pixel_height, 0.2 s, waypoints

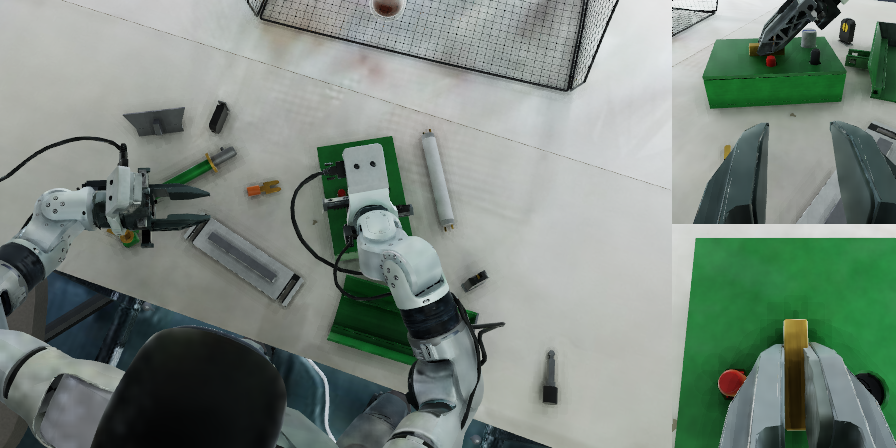R 28 833 297, -11 70 70, 99 0 16, 10. L -181 789 251, 99 11 7, 7 1 -100, 27. Camera 889, -1 96 28, 100 1 0

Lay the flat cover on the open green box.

R360184056500500500490 L201206100500500500499
